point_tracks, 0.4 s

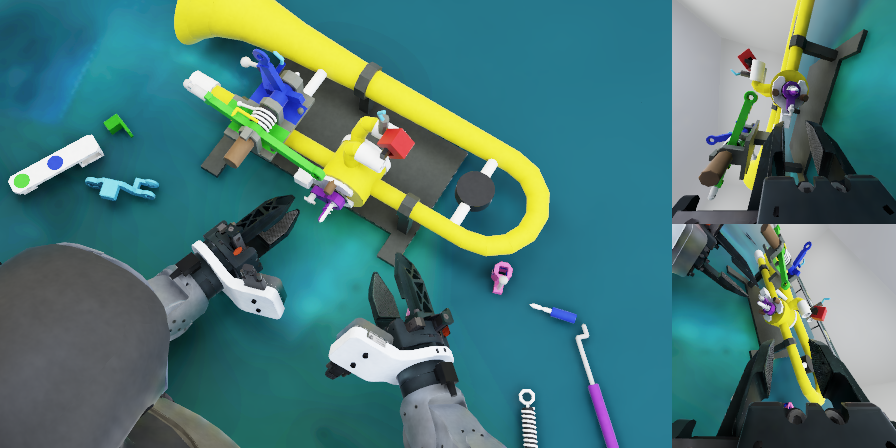R 53 50 876, -25 -84 48, 54 -53 -66, 36. L -50 -13 953, 75 -60 28, 16 57 81, 22. Camera 949, 0 -36 -93
0: (423.9, 384.3, 0.818)
1: (373.0, 287.0, 0.894)
2: (404.8, 259.7, 0.858)
10: (203.9, 280.0, 0.920)
11: (294.4, 223.5, 0.970)
12: (286.8, 201.2, 0.936)

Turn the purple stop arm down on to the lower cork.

0: (423.6, 384.2, 0.819)
1: (372.5, 287.2, 0.895)
2: (404.8, 259.4, 0.858)
10: (205.0, 289.1, 0.912)
11: (295.9, 227.0, 0.950)
12: (288.5, 213.6, 0.939)
